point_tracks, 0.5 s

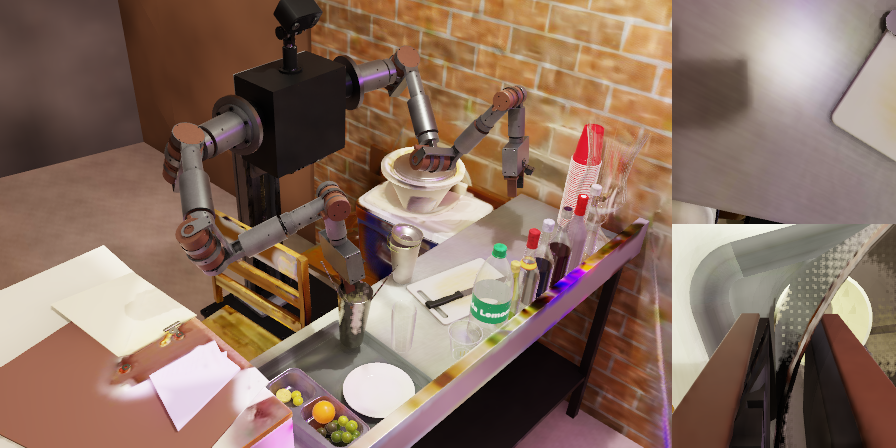R 31 160 1709, 17 82 54, 46 42 -78, 7. L 544 -109 2015, 9 92 37, -47 37 -80, 72. Base. Camera 1283, 0 -83 -56
0: (340.3, 248.9, 1.643)
1: (345.6, 283.7, 1.719)
2: (350.6, 288.9, 1.698)
10: (516.1, 149.8, 1.971)
11: (511.7, 193.1, 1.978)
12: (519.3, 183.3, 2.052)
base: (0.000, 0.000, 0.000)

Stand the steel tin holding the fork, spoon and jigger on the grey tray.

0: (312.5, 278.7, 1.541)
1: (322.8, 315.7, 1.611)
2: (324.0, 320.7, 1.594)
10: (516.0, 149.8, 1.971)
11: (511.7, 193.1, 1.978)
12: (519.3, 183.3, 2.052)
base: (0.000, 0.000, -0.004)
